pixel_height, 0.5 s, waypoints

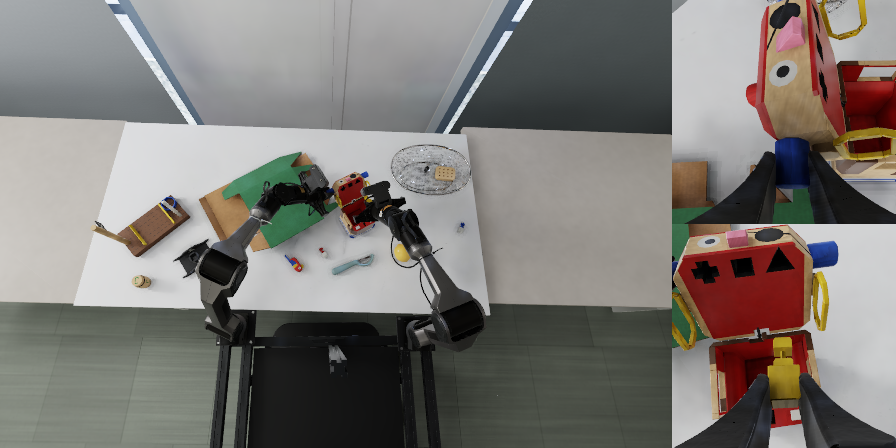R 138 908 375, -24 80 55, 92 0 39, 17. L -1 945 431, 64 68 36, 48 1 -88, 20. Camera 1108, 3 95 32, 100 -3 0

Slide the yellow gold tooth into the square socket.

R360198207496490494486 L328193164500500500480
